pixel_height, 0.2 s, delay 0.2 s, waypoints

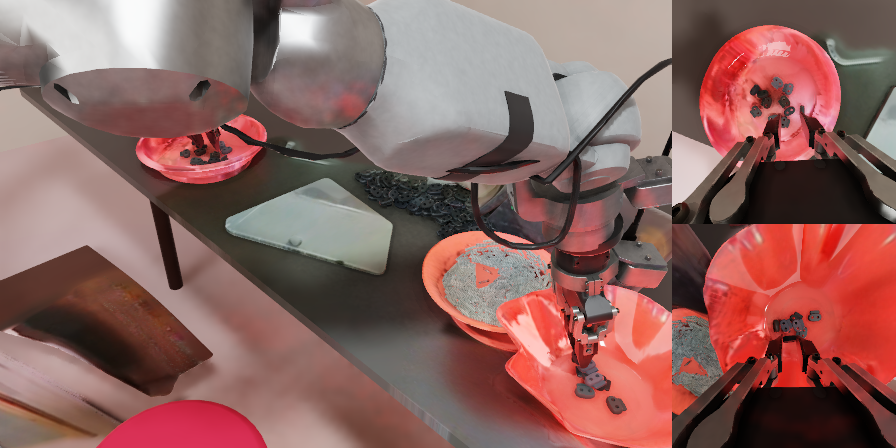R 269 528 456, 22 98 1, 5 0 -100, 21. L -217 520 906, 12 94 32, 93 0 -37, 26. Camera 573, 0 61 80, 100 0 0

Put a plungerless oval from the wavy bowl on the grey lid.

R583345059501500501490 L209145053499488500501
